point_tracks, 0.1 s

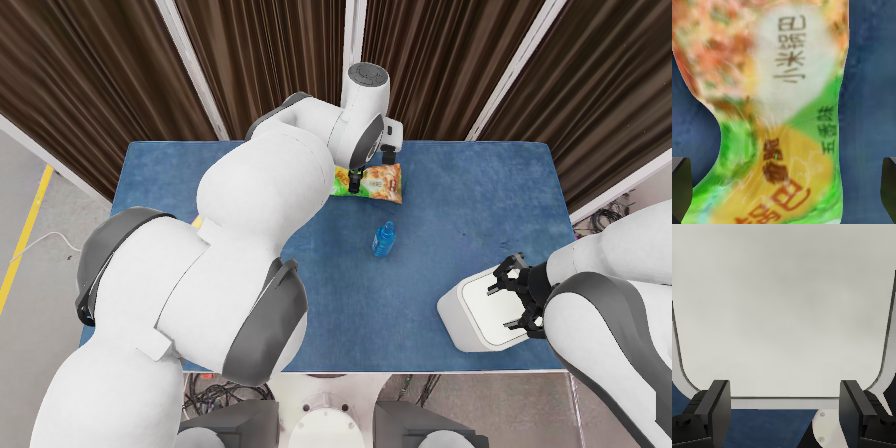R 292 143 624, -21 43 88, 36 87 -34, 50. L 49 -124 905, -2 39 92, -12 91 -39, 85. Camera 854, 1 -38 -93
0: (555.6, 286.9, 0.519)
1: (494.0, 287.6, 0.636)
2: (515.1, 325.6, 0.612)
10: (358.9, 146.7, 0.795)
11: (353.3, 193.2, 0.885)
12: (357.3, 157.4, 0.926)

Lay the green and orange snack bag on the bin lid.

0: (555.6, 286.9, 0.519)
1: (493.9, 287.5, 0.636)
2: (515.0, 325.6, 0.612)
10: (360.7, 152.2, 0.816)
11: (354.9, 196.5, 0.907)
12: (359.4, 161.1, 0.947)
